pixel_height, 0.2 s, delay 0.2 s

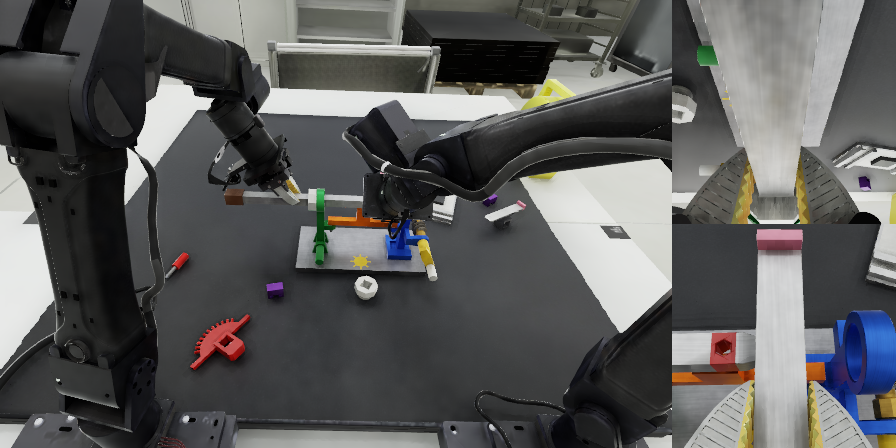R 103 367 484, 1 70 72, 100 0 -2, 20. L -62 383 519, 53 85 -1, 1 0 100, 16. Camera 522, 2 65 76, 100 -4 0

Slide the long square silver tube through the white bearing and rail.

R386202157500499502480 L294195138500500500484
